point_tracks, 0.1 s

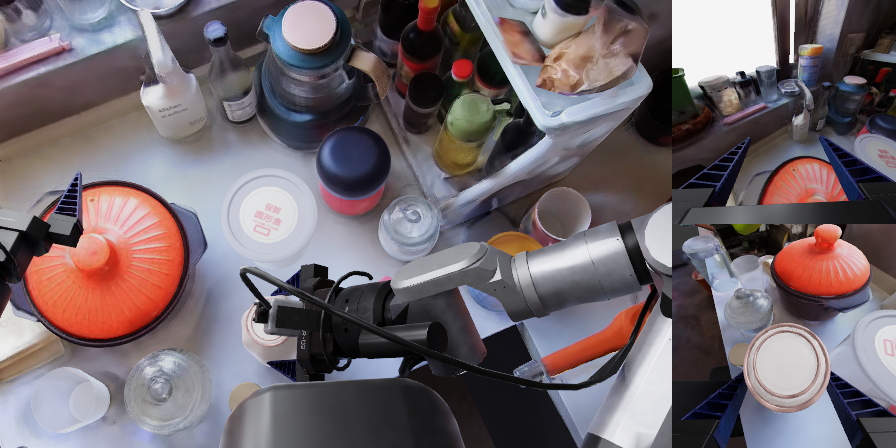R -85 145 936, -74 16 65, 3 -96 28, 92. L -369 -66 829, 18 -83 53, 98 19 -5, 103. Camera 1060, 0 -27 -96
0: (338.9, 322.3, 0.858)
1: (272.3, 369.6, 0.921)
2: (276.7, 288.4, 0.952)
10: (-9.3, 253.3, 0.765)
11: (83.8, 179.4, 0.826)
12: (-12.8, 160.8, 0.832)

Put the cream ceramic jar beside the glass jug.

0: (337.9, 319.8, 0.836)
1: (269.9, 361.7, 0.901)
2: (273.2, 291.4, 0.926)
